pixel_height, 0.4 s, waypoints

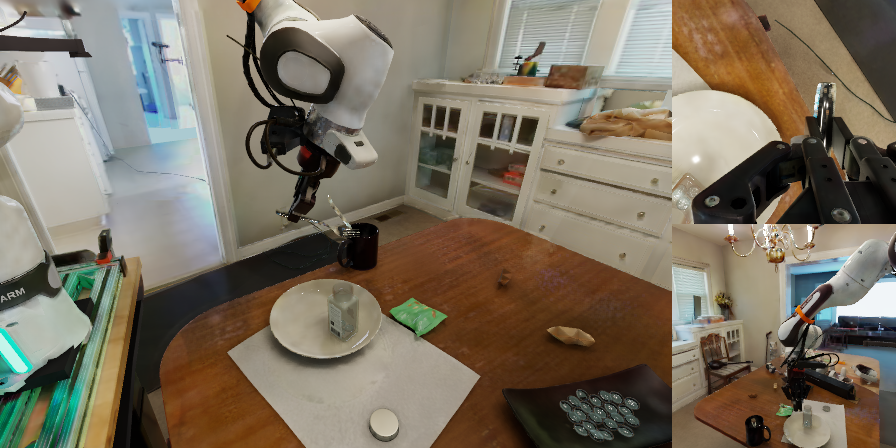R -87 277 589, -42 89 19, -2 -22 98, 15. Camera 485, -1 46 89, 100 2 0

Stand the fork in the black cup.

R313177253511543543485
